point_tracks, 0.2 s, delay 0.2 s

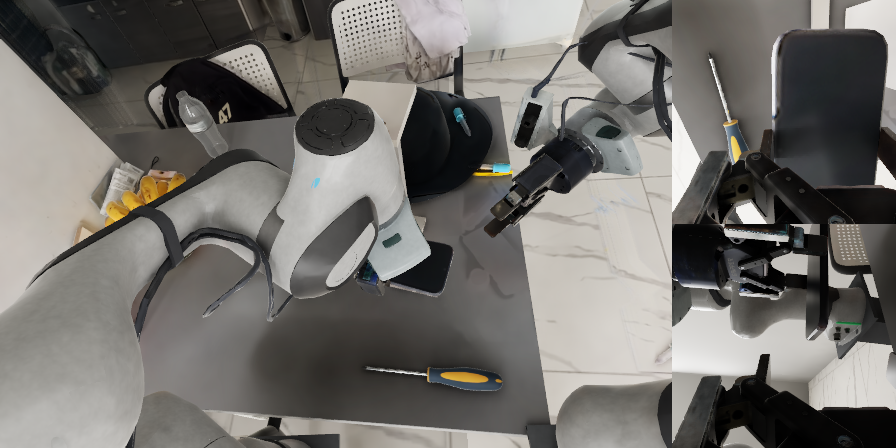R 230 3 642, -76 65 -3, 22 30 93, 88. L 84 53 668, 25 40 88, 31 -90 32, 78. Camera 868, -21 -51 -83
0: (550.5, 173.5, 0.645)
1: (494.8, 214.1, 0.592)
2: (486.7, 235.7, 0.692)
10: (378.0, 227.9, 0.562)
11: (398.7, 229.7, 0.684)
12: (381.7, 287.9, 0.653)

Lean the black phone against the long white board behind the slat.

0: (549.6, 186.8, 0.650)
1: (484.8, 214.7, 0.601)
2: (481.3, 243.3, 0.696)
10: (375.9, 229.2, 0.559)
11: (393.9, 243.0, 0.674)
12: (383.8, 277.2, 0.656)
